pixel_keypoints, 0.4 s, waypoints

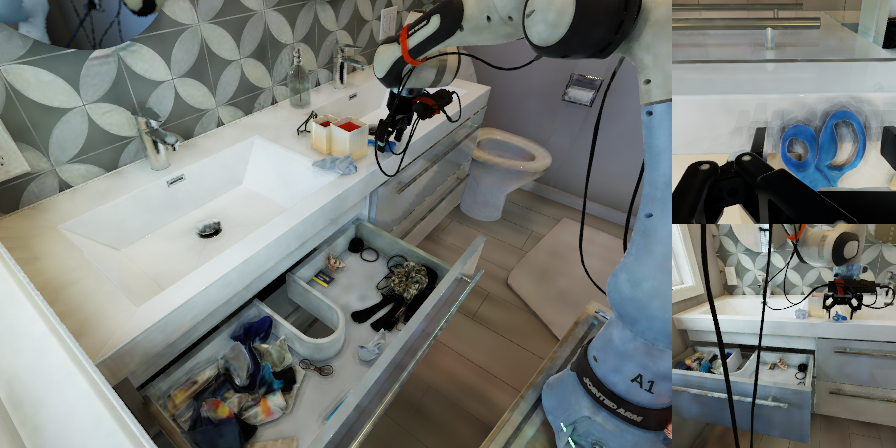R 149 -219 1050, -14 69 71, -64 49 -59, 78. Camera 517, 0 -77 -64

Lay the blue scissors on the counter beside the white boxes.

R572289447568344450550361452
